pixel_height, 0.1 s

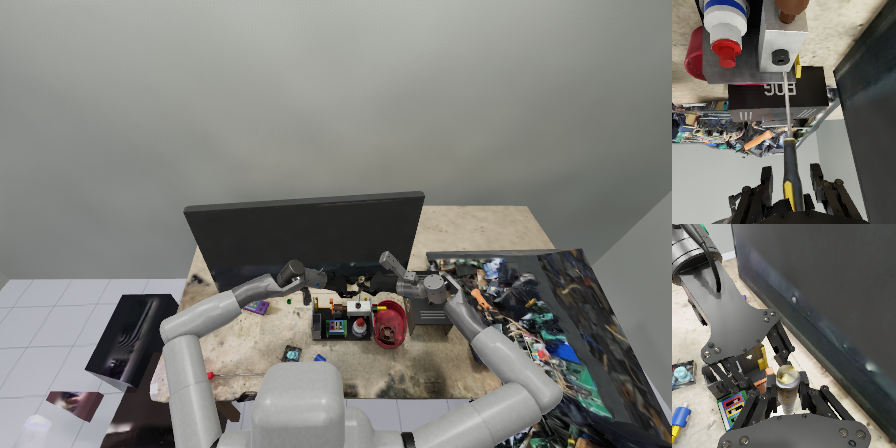R 96 885 578, -84 40 37, 40 -1 92, 20. L 71 915 572, 79 59 19, -22 -2 98, 37. Camera 1149, 1 72 70, 100 -1 0

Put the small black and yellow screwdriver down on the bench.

R361282264500500500480 L353288238500500500501
